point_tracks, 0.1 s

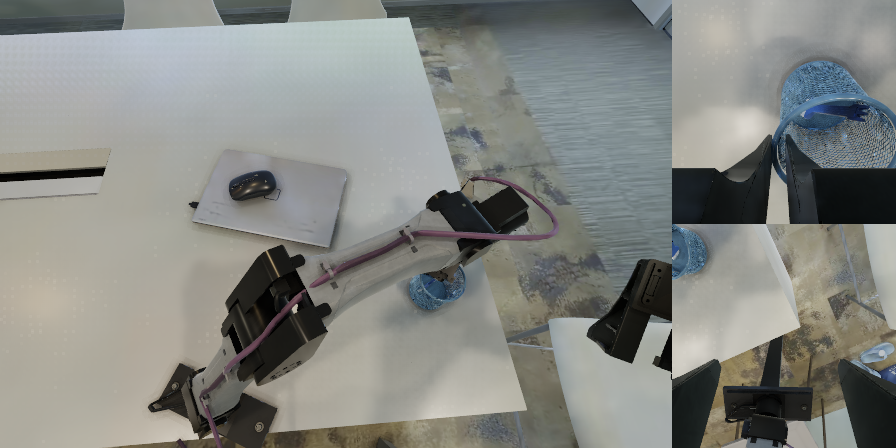R 343 136 377, 16 1 99, 93 33 -15, 87. L 169 81 639, 12 14 98, 85 50 -17, 9. Camera 702, 0 -46 -89
0: (753.3, 397.2, 0.259)
1: (589.6, 326.1, 0.385)
2: (691.0, 362.1, 0.369)
10: (435.2, 265.3, 0.521)
11: (431.1, 270.2, 0.636)
12: (417.4, 262.1, 0.641)

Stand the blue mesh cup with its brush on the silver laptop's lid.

0: (753.4, 397.3, 0.259)
1: (589.6, 326.1, 0.385)
2: (691.0, 362.1, 0.369)
10: (440.3, 250.3, 0.490)
11: (431.1, 258.3, 0.607)
12: (421.4, 252.5, 0.610)
